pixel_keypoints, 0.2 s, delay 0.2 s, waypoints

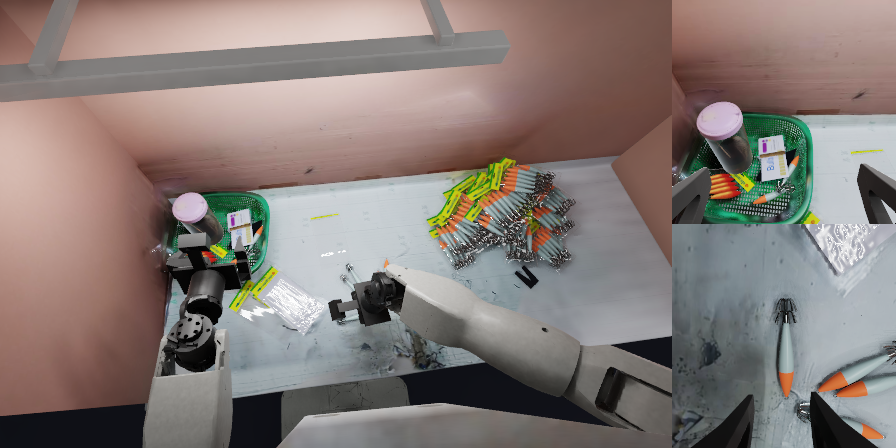R 66 226 860, -23 47 85, -25 -87 42, 34. L -235 41 652, -12 -65 75, 99 -9 8, 90. Base. Head -6 66. Camera 977, 1 -44 -90

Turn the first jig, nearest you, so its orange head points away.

R538610546527646540521613542 L371604500408527500355535501 B499499500
